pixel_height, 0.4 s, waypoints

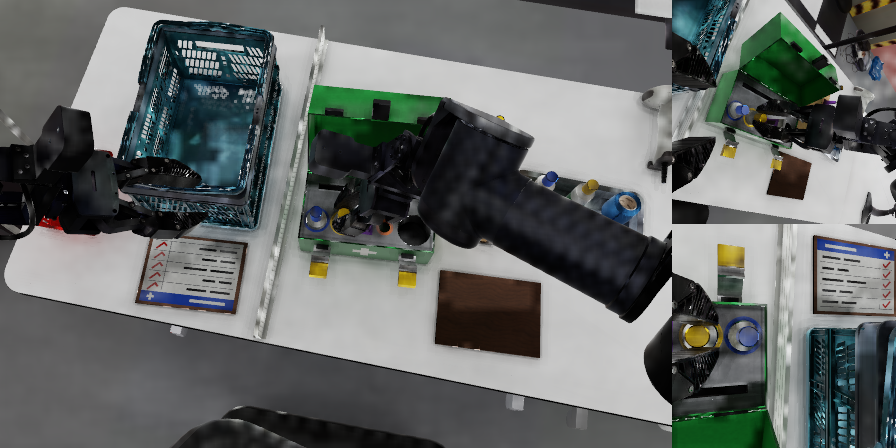R 12 810 300, -42 91 5, 12 0 99, 19. L -183 653 262, 74 65 19, 25 -1 -97, 45. Camera 913, 0 94 33, 100 0 0

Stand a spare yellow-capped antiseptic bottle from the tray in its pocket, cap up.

R344216098500500500487 L193200260500500500501
